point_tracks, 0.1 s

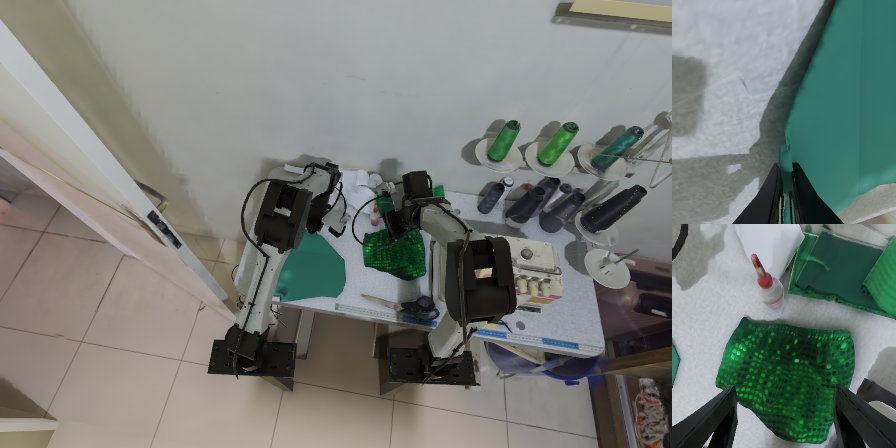R 175 -6 1018, -14 10 99, 93 -32 16, 62. L -76 18 1143, -19 59 78, -33 71 -62, 8. Camera 1047, 1 -48 -88
0: (411.9, 216.9, 0.900)
1: (384.2, 226.5, 1.011)
2: (410.1, 217.3, 1.025)
10: (317.7, 205.7, 1.049)
11: (310.6, 232.7, 1.134)
12: (313.9, 226.4, 1.151)

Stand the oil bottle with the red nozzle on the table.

0: (415.2, 217.2, 0.891)
1: (389.6, 236.8, 0.996)
2: (415.3, 227.0, 1.012)
10: (326.8, 208.7, 1.035)
11: (318.1, 231.5, 1.130)
12: (321.8, 227.4, 1.140)
